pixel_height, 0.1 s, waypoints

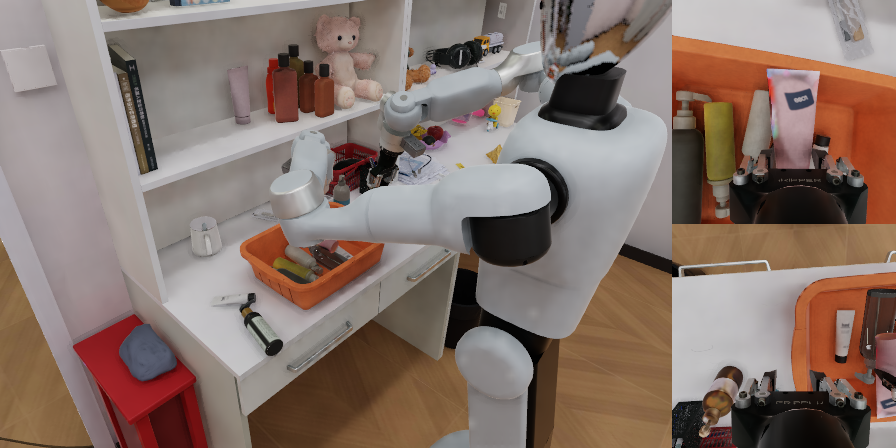R 117 660 1222, -20 96 21, -74 -1 -67, 43. L -53 743 1133, 2 97 23, 59 -20 78, 49. Camera 835, 0 53 85, 100 0 0

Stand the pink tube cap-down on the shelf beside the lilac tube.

R375197176500500500499 L317233103499500501473
